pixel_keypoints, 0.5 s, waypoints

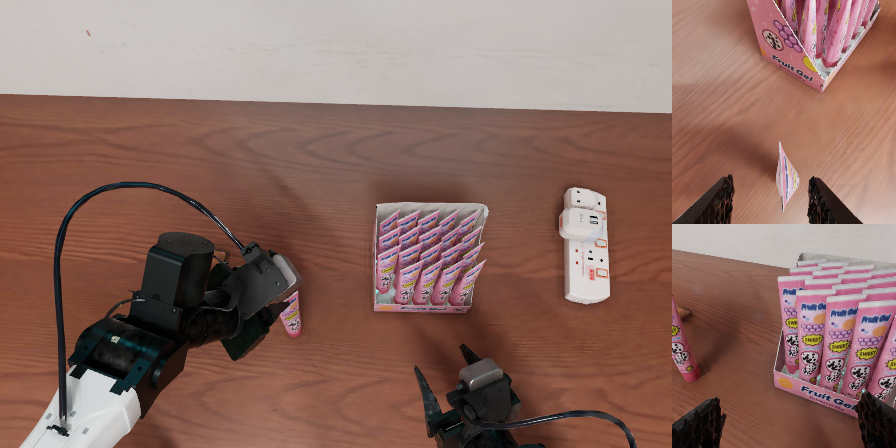R 135 180 700, -38 -69 62, 91 -38 15, 65. L -82 95 726, 56 -8 82, 56 77 -31, 33. Camera 878, 0 -44 -90

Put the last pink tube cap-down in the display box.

R677841479595718479660682478 L373636509451634509428583510
